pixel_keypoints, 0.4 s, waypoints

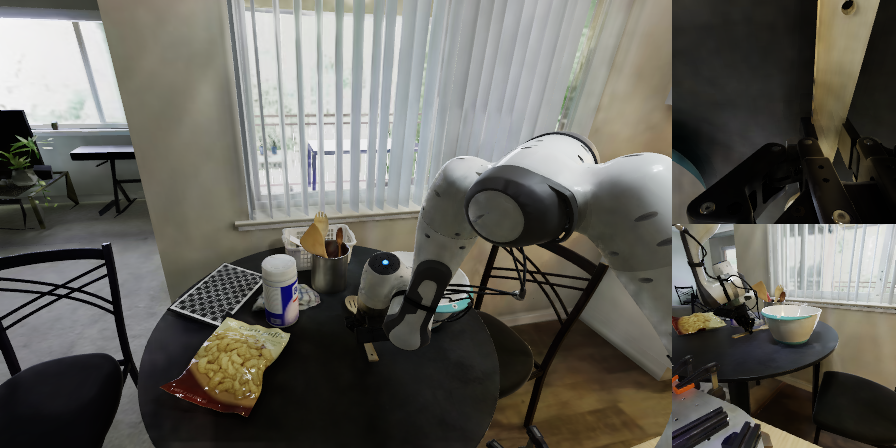R 85 322 969, -7 69 72, -99 6 -14, 21. Camera 736, 2 -91 -42

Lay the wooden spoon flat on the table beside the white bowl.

R532637517531665515521666517
